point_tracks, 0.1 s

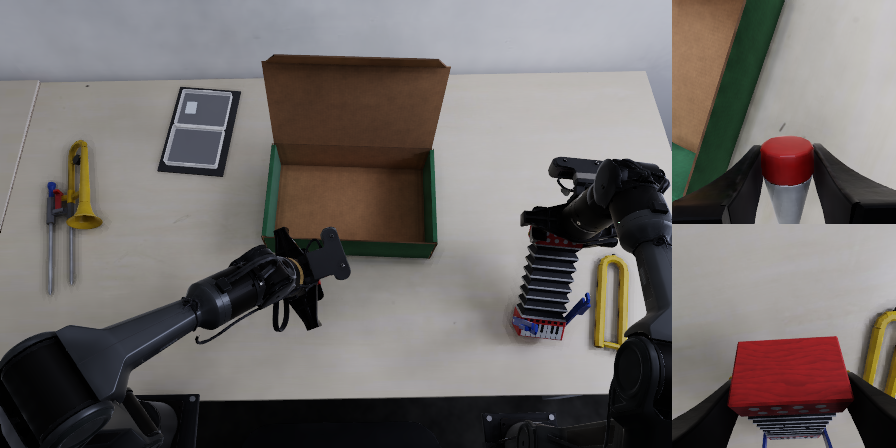R 371 21 817, 4 33 94, 99 10 -8, 76. L -44 92 834, 22 12 97, 33 92 -19, 35. Camera 911, -1 -39 -92
0: (591.8, 211.5, 0.704)
1: (529.8, 233.7, 0.821)
2: (589.2, 239.7, 0.814)
10: (287.9, 277.2, 0.718)
11: (315.4, 293.4, 0.829)
12: (304.9, 262.9, 0.839)

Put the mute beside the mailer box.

0: (584.4, 202.2, 0.722)
1: (525.1, 228.6, 0.836)
2: (580.5, 234.1, 0.831)
10: (312.7, 277.2, 0.718)
11: (336.6, 292.2, 0.830)
12: (328.4, 263.5, 0.839)
